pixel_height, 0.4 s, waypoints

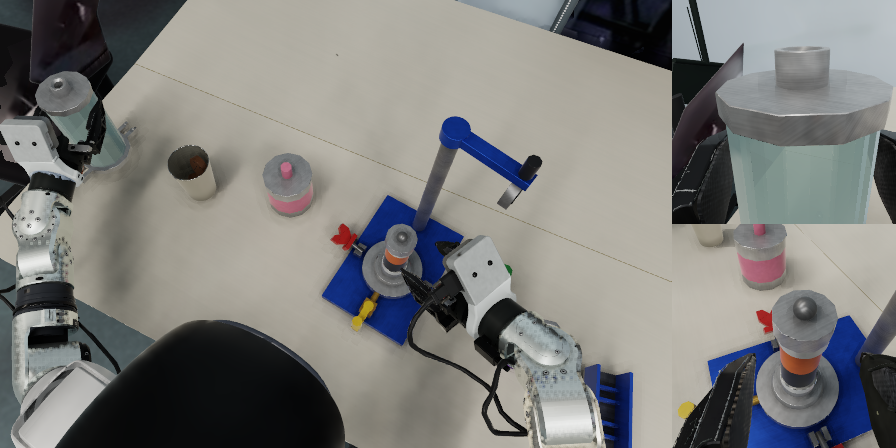R 105 552 194, -54 44 72, 80 1 60, 51. L -359 554 418, 6 -9 99, 100 1 -6, 64. Camera 697, 0 92 40, 100 0 0

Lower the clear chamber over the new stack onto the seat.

R431270134503511500496 L056099206505523499486
